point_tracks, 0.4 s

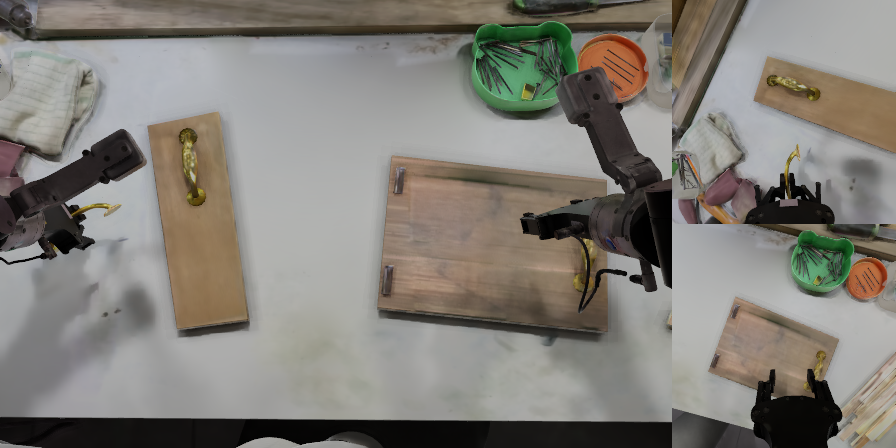R 255 -11 735, -7 -7 99, 96 -26 5, 51. L -340 -11 824, 2 -6 100, 54 84 4, 7. Camera 866, -3 -26 -97
0: (608.1, 221.4, 0.616)
1: (527.0, 222.4, 0.733)
2: (585.4, 206.3, 0.737)
10: (26.8, 220.9, 0.704)
11: (79.2, 224.3, 0.825)
12: (67.4, 206.7, 0.823)

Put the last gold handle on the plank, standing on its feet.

0: (608.2, 221.2, 0.616)
1: (527.2, 222.3, 0.733)
2: (585.5, 206.1, 0.737)
10: (50.4, 230.4, 0.704)
11: (101.2, 224.0, 0.823)
12: (96.3, 209.2, 0.821)
